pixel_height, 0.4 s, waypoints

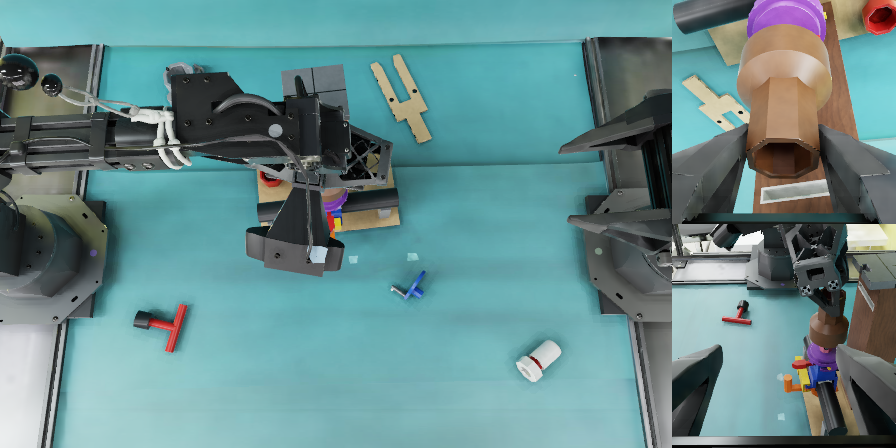R 210 438 157, -99 17 0, 1 1 100, 61. L -26 562 229, 3 96 26, -99 -1 15, 35. Camera 784, -2 96 26, 100 2 0

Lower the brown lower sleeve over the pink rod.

R578183346500500500499 L325165215500500500465
